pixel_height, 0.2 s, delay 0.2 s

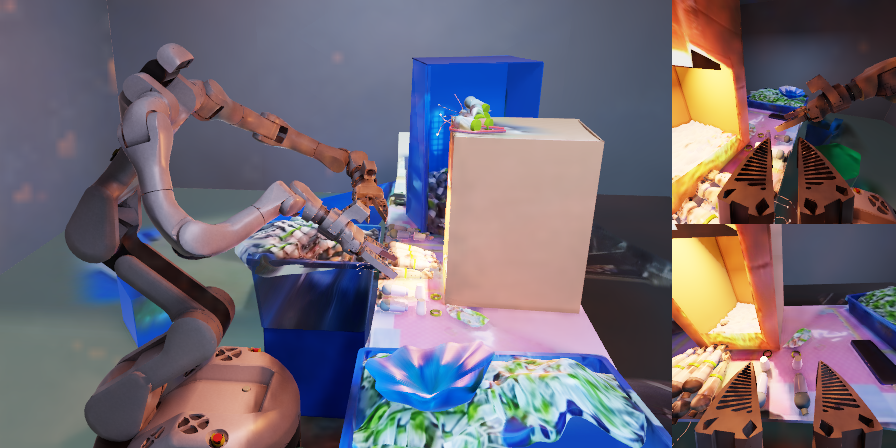R 162 723 1635, 81 58 -8, -10 0 -100, 108. L 126 656 1850, 15 27 -95, -98 -8 -18, 46. Camera 850, 0 34 94, 100 0 0

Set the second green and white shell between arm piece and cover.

R389262134499501497502 L377218195500500500502
